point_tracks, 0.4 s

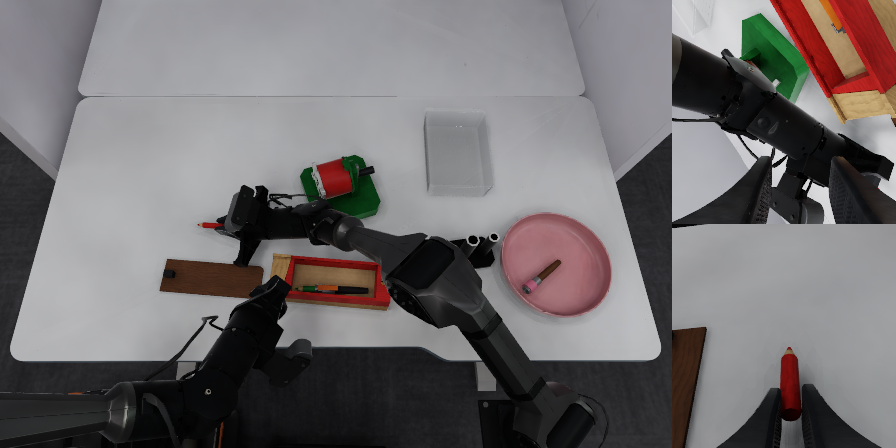R -222 5 919, -88 4 48, 18 -89 41, 11. L -98 104 717, 23 -46 86, -57 65 50, 30. Camera 876, 0 -41 -91
0: (272.4, 224.0, 0.861)
1: (220.8, 233.5, 0.913)
2: (225.2, 219.6, 0.925)
10: (240.4, 345.0, 0.614)
11: (263.6, 301.1, 0.729)
12: (280.3, 282.1, 0.704)

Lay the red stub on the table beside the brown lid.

0: (276.0, 224.2, 0.874)
1: (225.4, 232.5, 0.927)
2: (228.6, 221.8, 0.936)
10: (240.5, 345.0, 0.614)
11: (263.7, 301.1, 0.729)
12: (280.2, 282.2, 0.705)
